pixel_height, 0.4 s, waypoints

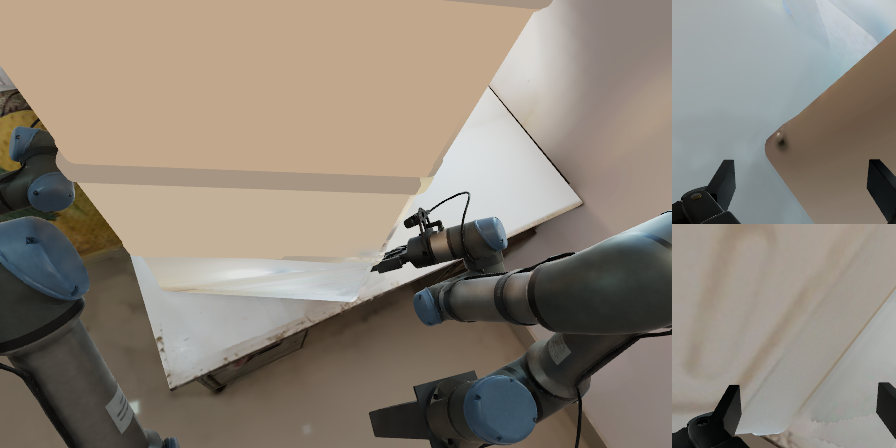R 223 931 382, -72 69 1, 57 59 58, 88. L -315 920 608, 76 59 27, 61 -50 -62, 88. Camera 1002, 12 88 46, 99 -14 0

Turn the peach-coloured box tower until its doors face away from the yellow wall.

R369269075492502500500 L174164085497502497500
